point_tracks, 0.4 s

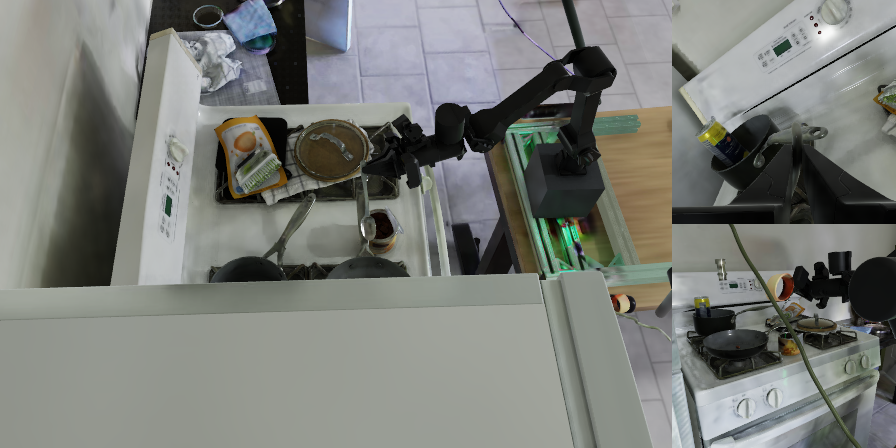R 64 -112 1314, -96 28 -3, -15 -42 90, 4. Camera 1301, 0 -50 -87
0: (423.4, 152.4, 1.317)
1: (368.5, 171.0, 1.303)
2: (366.2, 166.9, 1.324)

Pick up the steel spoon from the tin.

0: (432.7, 136.6, 1.354)
1: (379.2, 153.8, 1.340)
2: (377.3, 151.5, 1.359)
